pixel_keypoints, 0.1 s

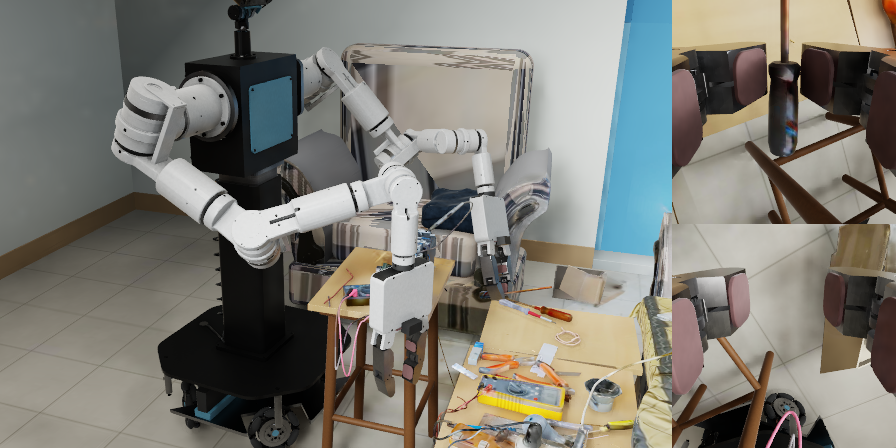R 139 354 1610, -1 94 34, -77 21 -60, 63. L 452 204 1992, 11 99 -12, -60 -3 -80, 22. Base. Camera 956, 0 -94 -34

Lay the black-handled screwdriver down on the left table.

R564666500574729499550746501 L657546500661611502666610498 B500500494
